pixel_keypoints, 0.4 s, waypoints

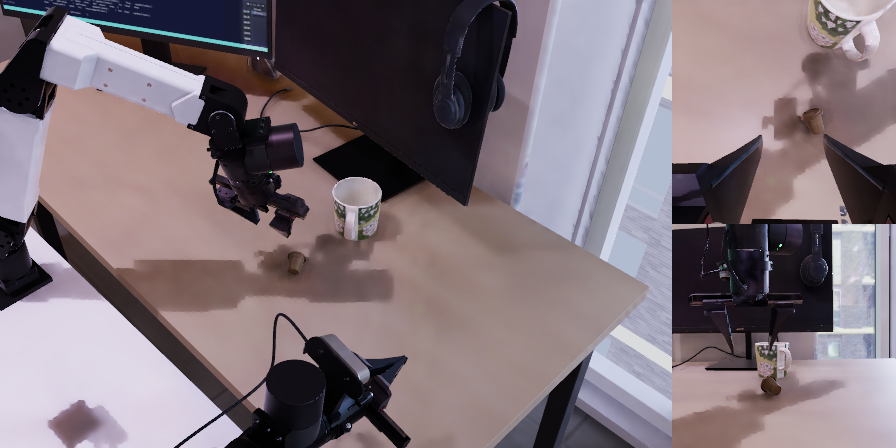R -102 2 1168, 19 56 81, 84 34 -43, 57. Camera 862, -1 -75 -66

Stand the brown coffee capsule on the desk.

R457417521437504494482513514
